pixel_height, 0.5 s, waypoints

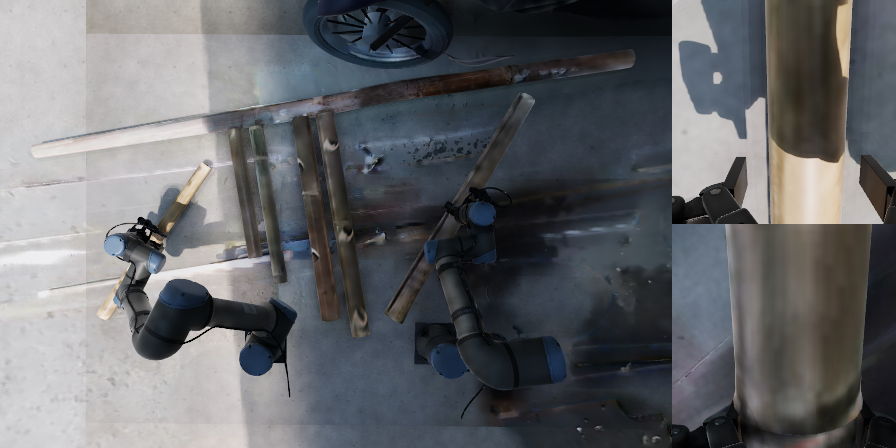R 447 1654 17, 0 100 0, 84 0 -54, 64. L -739 1763 -83, 0 100 1, 82 1 -57, 76. Camera 1801, 0 100 -1, 100 0 0

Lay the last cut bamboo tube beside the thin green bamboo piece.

R419226148500464500460 L155240024499500500457
